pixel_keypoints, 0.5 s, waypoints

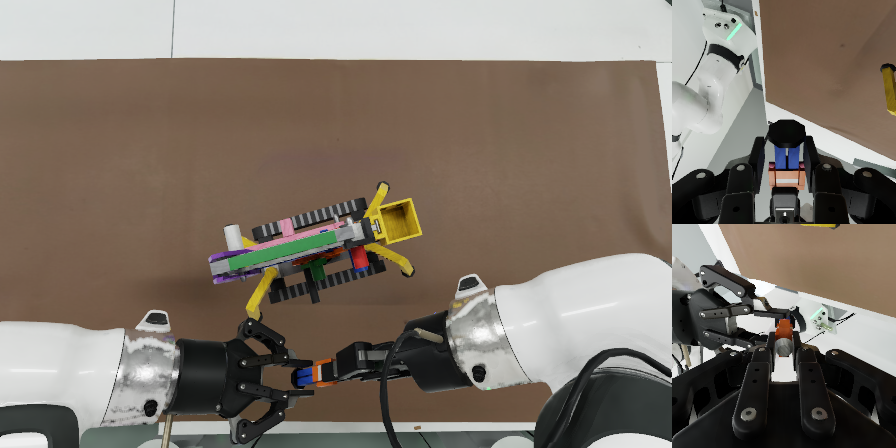R 0 186 430, -78 38 49, 61 37 70, 18. L -43 202 449, 81 26 53, -7 -85 52, 33. Camera 748, 0 -11 -99

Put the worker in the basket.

R592671419503696486515700451 L212717303346666377340745386
